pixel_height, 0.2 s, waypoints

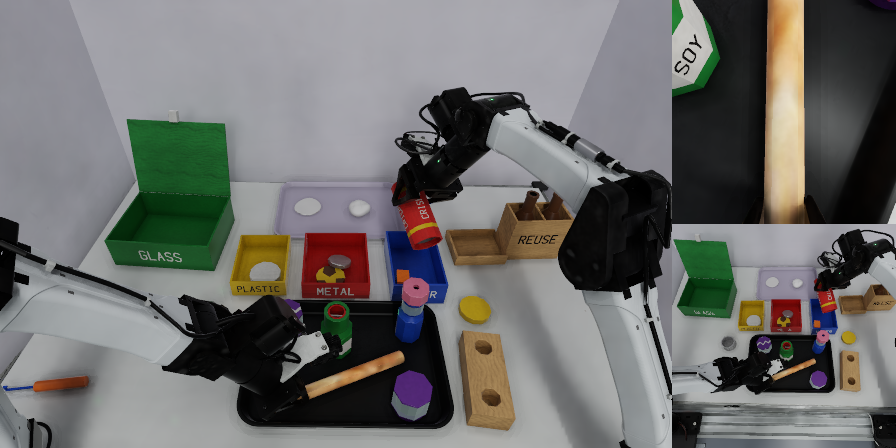R 148 507 654, -43 87 26, -87 -31 -38, 59. L -54 649 331, 45 88 14, 40 -6 -91, 22. Camera 677, 1 66 75, 100 -1 0

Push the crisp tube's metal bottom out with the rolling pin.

R418228106475516488460 L302394020503501499478
